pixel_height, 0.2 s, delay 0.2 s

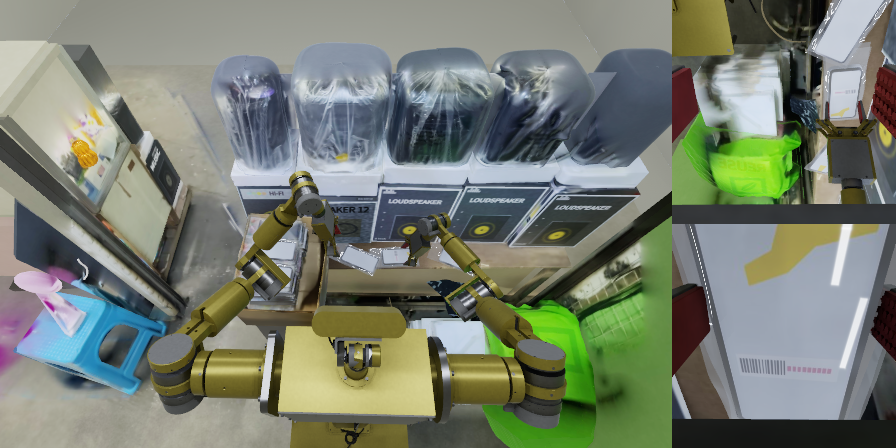R 283 1414 716, -25 96 8, 2 9 -100, 74. L -15 1053 579, 26 96 -2, 5 0 100, 81. Camera 1432, -2 85 53, 100 2 0

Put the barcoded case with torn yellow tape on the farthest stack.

R405254042500500500489 L338245378500500500502
